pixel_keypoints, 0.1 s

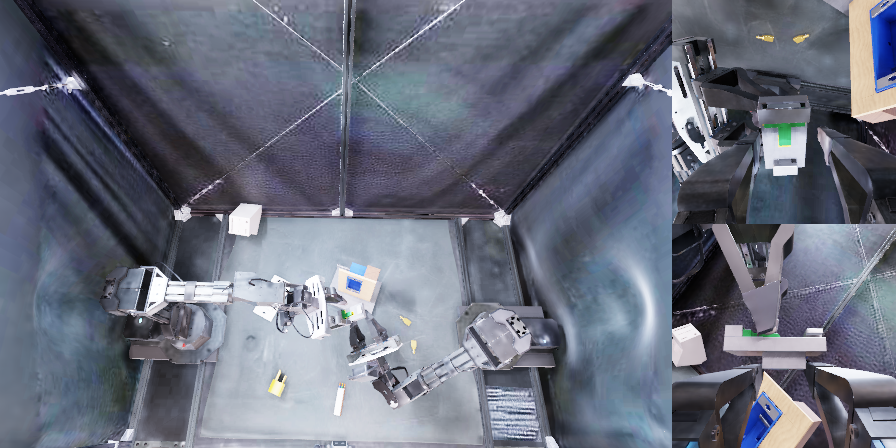R 60 241 983, -42 -90 13, 78 -44 -45, 31. L 24 228 968, 66 34 67, -15 -82 56, 45. Camera 1251, 1 -44 -90

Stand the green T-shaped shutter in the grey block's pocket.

R540704506520639494526636507 L467614477498609482503649476
